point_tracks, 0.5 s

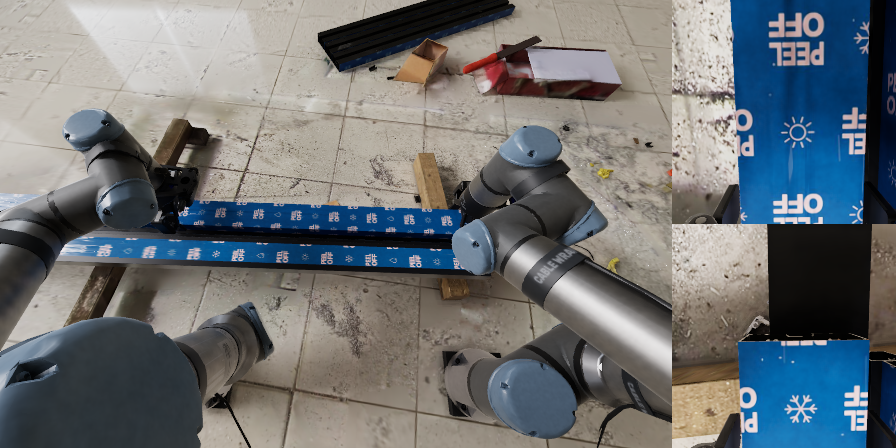R 312 2 718, -1 41 91, -3 91 -41, 82. L -390 -23 715, -1 41 91, -3 91 -41, 82. Camera 774, 0 -41 -91
0: (476.8, 202.8, 0.609)
1: (452.1, 207.5, 0.739)
2: (457.9, 243.0, 0.697)
10: (160.6, 191.2, 0.606)
11: (181.7, 233.0, 0.695)
12: (191.7, 198.1, 0.736)

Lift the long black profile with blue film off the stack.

0: (476.8, 202.8, 0.609)
1: (453.2, 214.1, 0.731)
2: (456.7, 235.8, 0.705)
10: (160.7, 191.2, 0.606)
11: (183.9, 225.9, 0.703)
12: (189.8, 204.6, 0.728)
